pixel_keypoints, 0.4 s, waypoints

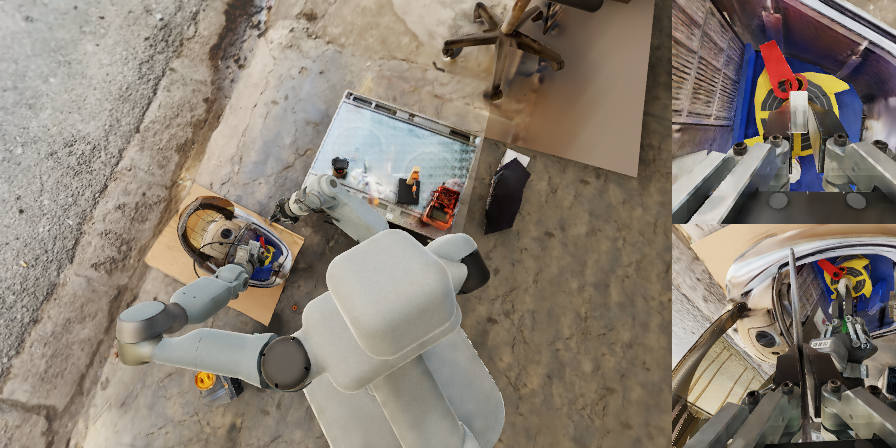R -222 -13 1252, -64 29 71, 59 78 22, 6. L -293 110 1429, 12 -22 97, 97 24 -6, 12. Camera 1531, 0 -27 -96

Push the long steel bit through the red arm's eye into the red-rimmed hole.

R440484510423503510425509505 L421563503429543501424543500
